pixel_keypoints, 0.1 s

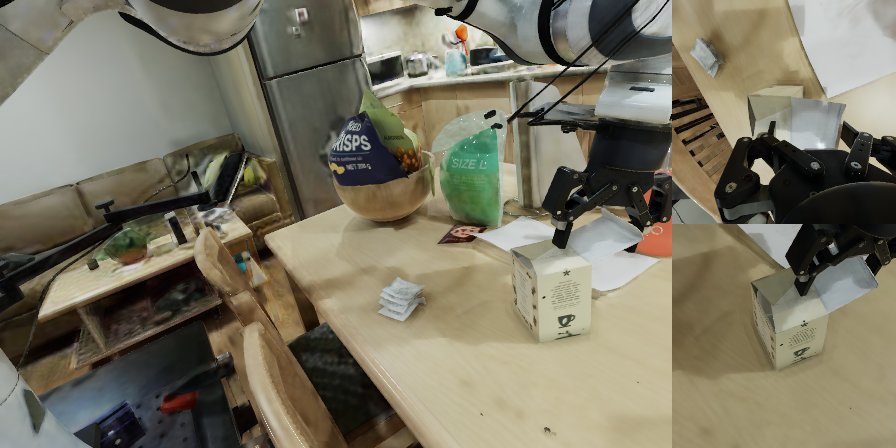R 339 33 515, -6 92 38, 100 5 4, 88. Camera 416, -23 -89 -39

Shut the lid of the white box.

R783402505714532505789537505
